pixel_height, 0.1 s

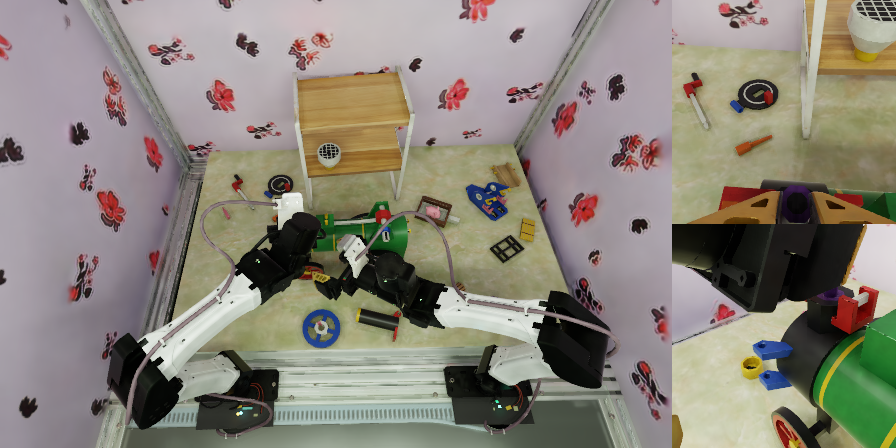R -31 741 363, -81 22 54, 56 4 83, 93. L -114 706 455, -7 44 89, 100 0 8, 13. Camera 961, -2 85 53, 100 2 0

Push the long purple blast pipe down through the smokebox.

R329259220 L294220247499500501487
